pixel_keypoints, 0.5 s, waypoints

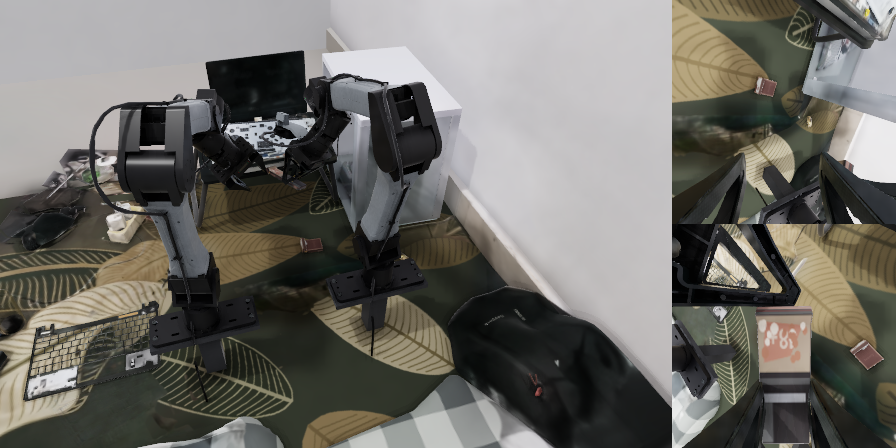R -103 -108 1065, -58 65 48, 43 -25 87, 34. L -190 -108 1090, 46 40 79, 69 -72 -4, 56. Camera 942, 1 -74 -67

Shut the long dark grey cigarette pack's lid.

R484370501449431504460426498 L386394498431419496410451496
